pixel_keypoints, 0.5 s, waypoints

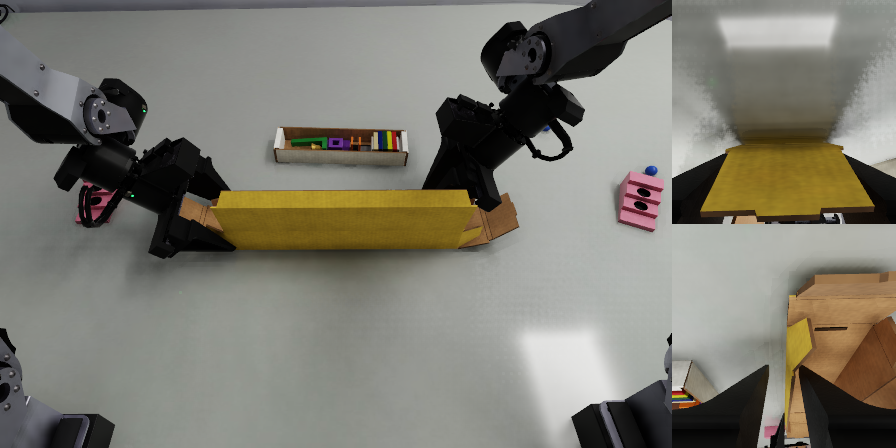R 129 -39 594, -54 55 63, 0 75 -66, 25. L -142 1 586, 71 43 56, 0 -79 61, 67. Camera 471, 0 -62 -78

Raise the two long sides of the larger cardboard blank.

R654320427584421422589447418 L311438500399469496391537505
